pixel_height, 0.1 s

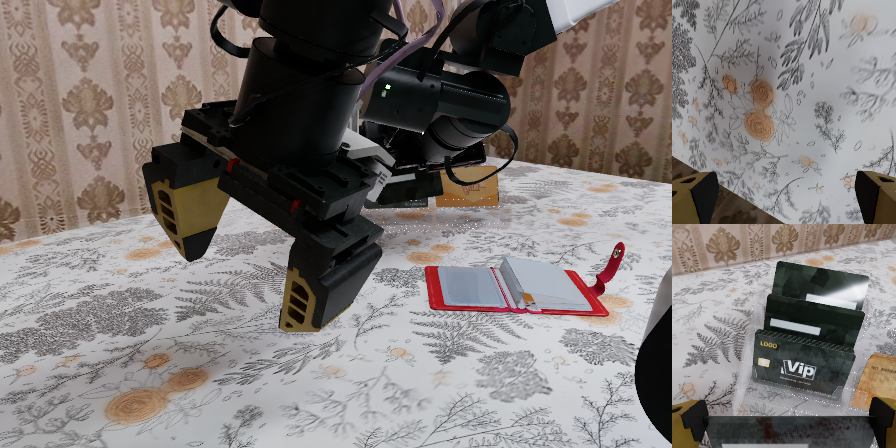R 84 121 660, -22 41 89, 96 -8 28, 85. L -56 127 308, -32 93 19, 79 38 -48, 75. Camera 228, 0 30 95, 100 0 0

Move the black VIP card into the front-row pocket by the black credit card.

R403144117513514510497 L239260110501500503501
